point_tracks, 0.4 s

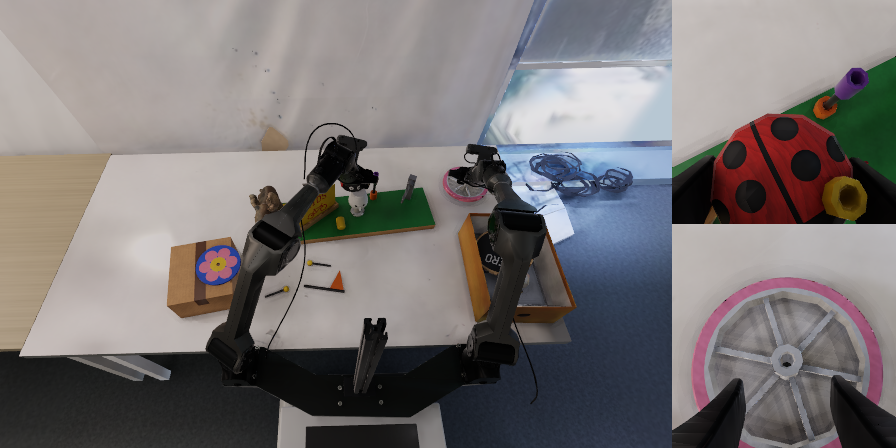R 442 -149 1147, 13 -2 99, 98 17 -12, 49. L 51 -134 1032, 20 10 98, 93 29 -22, 74. Camera 966, -1 -55 -84
0: (480.6, 174.6, 1.028)
1: (459.5, 177.2, 1.151)
2: (481.0, 180.5, 1.143)
10: (346.2, 168.3, 0.915)
11: (368.1, 182.8, 1.022)
12: (338.3, 174.7, 1.042)

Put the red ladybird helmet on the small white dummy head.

0: (480.6, 174.6, 1.028)
1: (459.3, 177.2, 1.151)
2: (481.2, 180.5, 1.143)
10: (352.4, 176.7, 0.925)
11: (367.2, 188.3, 1.036)
12: (350.4, 183.3, 1.048)
